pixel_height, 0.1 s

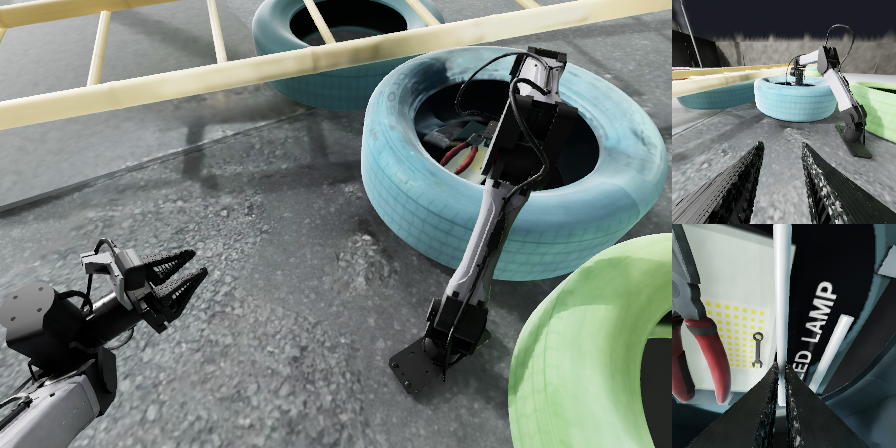R 384 625 638, 3 100 -5, 86 -5 -50, 9. L -215 486 283, 76 0 65, 65 -1 -76, 42. Camera 709, 0 80 60, 100 0 0

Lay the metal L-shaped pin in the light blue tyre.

R497167083498500501517 L193265223500500500501
